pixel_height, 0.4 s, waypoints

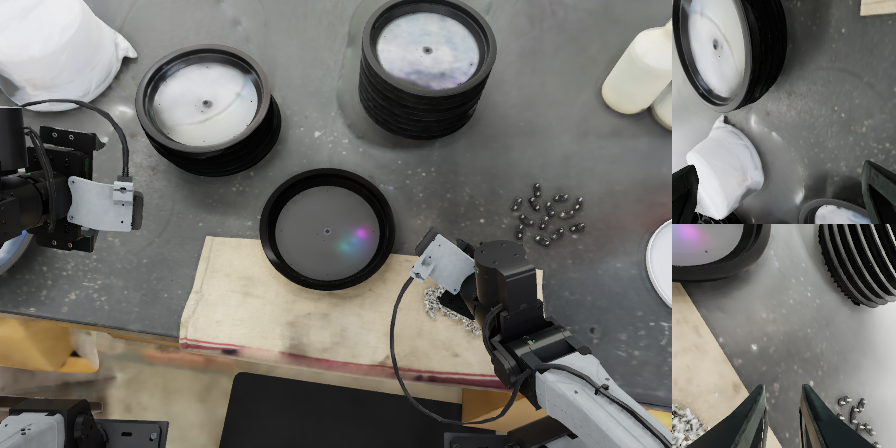R 193 757 310, -13 61 78, 53 -63 58, 22. L -298 634 352, 16 78 61, -11 63 -77, 97. Camera 840, 2 91 42, 100 -2 0

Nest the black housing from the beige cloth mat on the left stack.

R422271080504444469505 L095183205500500500501
